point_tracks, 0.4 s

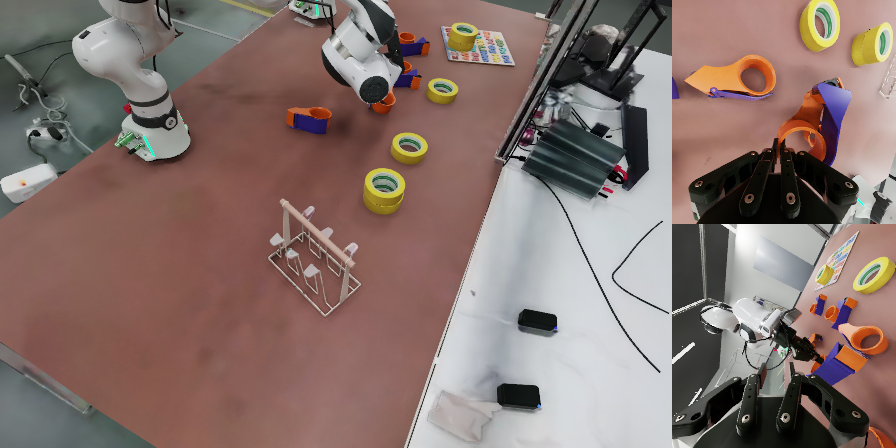R 74 -540 1119, -1 -67 74, 32 70 64, 42. L 69 -545 1327, -26 84 48, -31 41 -86, 7. Camera 873, 6 -59 -80
0: (363.5, 56.2, 1.031)
1: (358.1, 31.6, 1.100)
2: (363.9, 52.5, 1.139)
10: (365.9, 32.3, 1.269)
11: (354.7, 69.4, 1.316)
12: (356.7, 69.0, 1.339)

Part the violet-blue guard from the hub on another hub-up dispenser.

0: (364.0, 56.6, 1.032)
1: (358.3, 32.0, 1.101)
2: (364.1, 52.8, 1.141)
10: (354.2, 31.3, 1.308)
11: (348.6, 64.7, 1.398)
12: (352.5, 63.1, 1.408)
